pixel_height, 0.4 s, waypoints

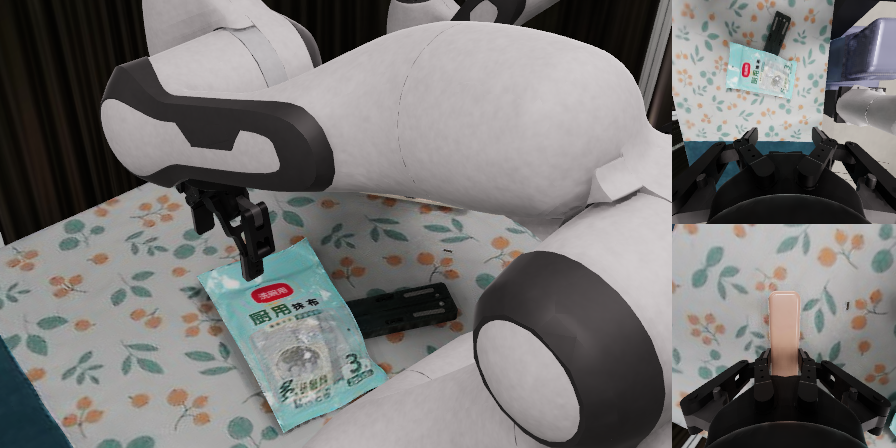R 128 971 1165, 4 100 0, -29 1 -96, 40. L -111 696 721, 3 100 -1, 62 -3 -78, 85. Camera 1010, 0 68 74, 100 0 0

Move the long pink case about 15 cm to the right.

R412183028500499504460
